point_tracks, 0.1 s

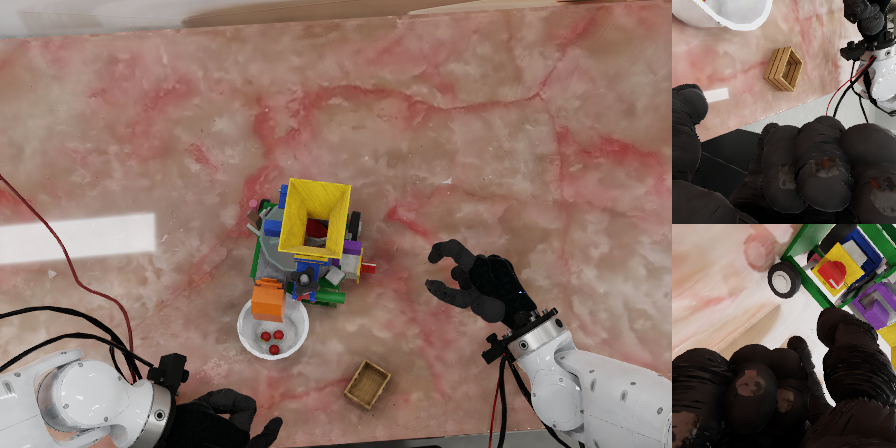R 137 66 1167, -99 -10 12, -13 95 -30, 23, tips 13 -128 197, 9 -164 196, 8 -122 129, 21 -120 123, 32 -118 111. L -109 235 1089, 32 -20 93, 84 51 -18, 57, tips -23 108 193, -20 182 196, -1 122 126, 9 123 120, 18 125 100. Camera 1214, 0 -35 -94
0: (518.0, 279.7, 1.153)
1: (433.8, 256.2, 1.174)
2: (430.9, 285.0, 1.161)
3: (0.013, -0.128, 0.197)
4: (0.009, -0.164, 0.196)
5: (0.008, -0.122, 0.129)
6: (0.021, -0.120, 0.123)
7: (0.032, -0.118, 0.111)
10: (212.5, 442.0, 0.978)
11: (278.3, 417.3, 1.082)
12: (230.2, 385.5, 1.096)
13: (-0.023, 0.108, 0.193)
14: (-0.020, 0.182, 0.196)
15: (-0.001, 0.122, 0.126)
16: (0.009, 0.123, 0.120)
17: (0.018, 0.125, 0.100)

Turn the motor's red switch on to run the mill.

done
